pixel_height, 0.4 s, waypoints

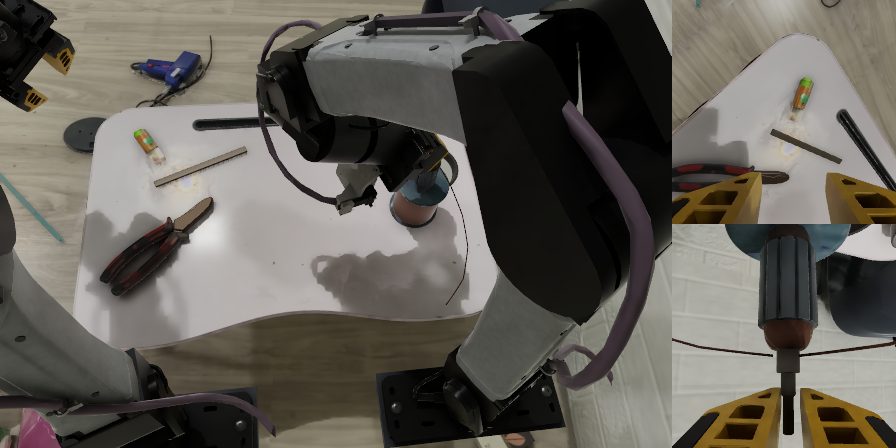R 136 471 331, 74 58 35, -44 2 90, 8. L -313 432 378, 2 97 26, 52 -23 82, 32. Camera 646, 4 91 42, 100 -4 0

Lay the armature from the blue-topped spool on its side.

R433132196504500503492 L046079213500500500501
